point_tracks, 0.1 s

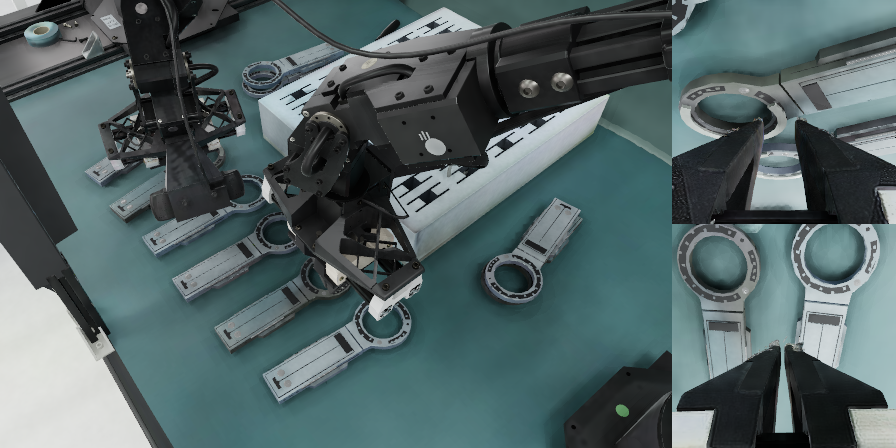R -2 50 513, -3 58 81, 62 65 -44, 0. L -193 -88 707, -17 24 96, -92 30 -24, 16. Camera 510, -1 -64 -77
0: (338.7, 196.7, 0.416)
1: (326.9, 272.1, 0.517)
2: (340.7, 287.4, 0.508)
10: (170.5, 111.7, 0.592)
11: (166.7, 157.0, 0.703)
12: (195.1, 149.1, 0.711)

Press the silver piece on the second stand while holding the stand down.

0: (338.9, 196.7, 0.416)
1: (326.8, 272.1, 0.517)
2: (340.6, 287.4, 0.508)
10: (168.8, 110.4, 0.591)
11: (165.5, 156.8, 0.701)
12: (194.3, 148.8, 0.710)
